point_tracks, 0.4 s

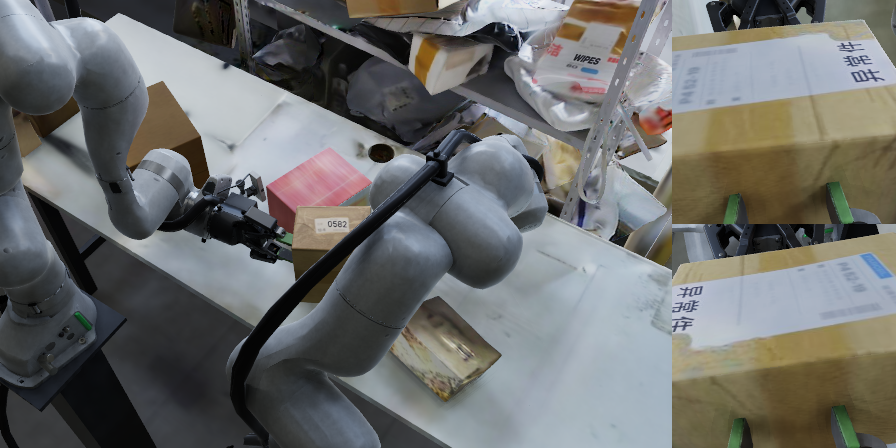R 72 54 1321, -94 28 -19, 2 61 79, 51. L -83 48 1328, 90 34 -26, 0 -61 -79, 51. Camera 1260, 0 -61 -79
0: (432.3, 235.0, 1.343)
1: (374.6, 241.7, 1.293)
2: (373.8, 263.4, 1.349)
10: (237.7, 227.6, 1.359)
11: (291.5, 238.0, 1.300)
12: (293.3, 259.7, 1.357)

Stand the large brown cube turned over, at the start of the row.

0: (422.0, 196.5, 1.294)
1: (361.8, 203.7, 1.243)
2: (361.0, 225.1, 1.303)
10: (237.7, 186.4, 1.309)
11: (292.2, 199.3, 1.248)
12: (294.6, 221.0, 1.308)
